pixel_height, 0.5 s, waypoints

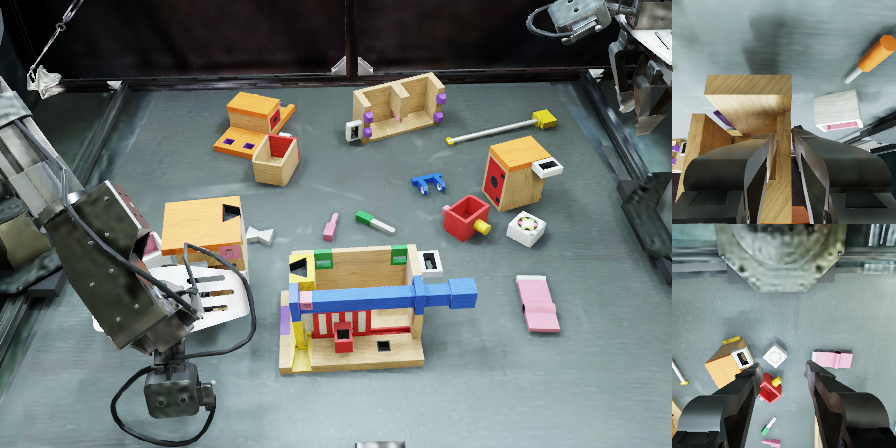R 323 377 557, 0 100 0, -1 0 -100, 35. L -185 512 439, -10 69 71, -99 -1 -13, 10. Camera 586, -2 70 72, 100 3 0

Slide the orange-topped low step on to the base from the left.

R635114209500500500501 L197318066499508499490
